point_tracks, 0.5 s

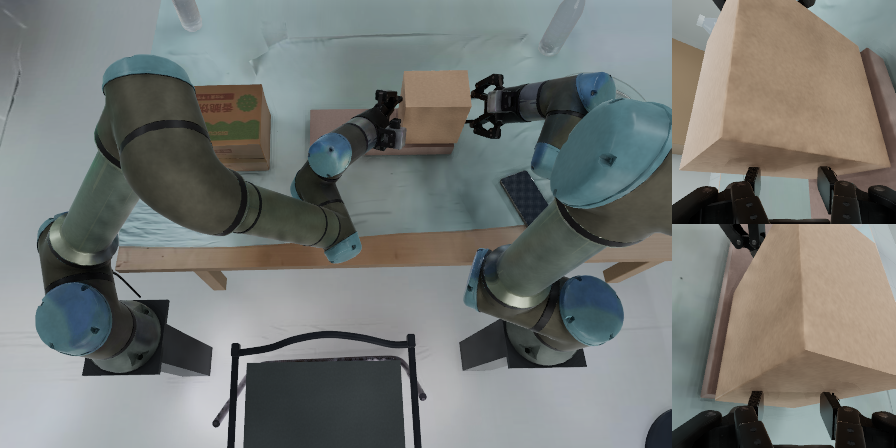R 308 -269 1057, -51 -13 85, -1 -99 -16, 49. L 146 -270 1064, 54 -47 70, 1 83 55, 50. Camera 993, -1 -39 -92
0: (509.1, 105.4, 0.955)
1: (466.1, 125.2, 1.063)
2: (467.2, 94.9, 1.052)
10: (373.3, 126.0, 0.979)
11: (396.4, 124.3, 1.083)
12: (398.5, 95.6, 1.044)

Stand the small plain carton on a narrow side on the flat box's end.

0: (521.4, 99.3, 0.935)
1: (476.1, 120.0, 1.043)
2: (477.3, 88.9, 1.031)
10: (366.5, 122.3, 0.965)
11: (390.7, 121.3, 1.069)
12: (392.7, 91.8, 1.030)
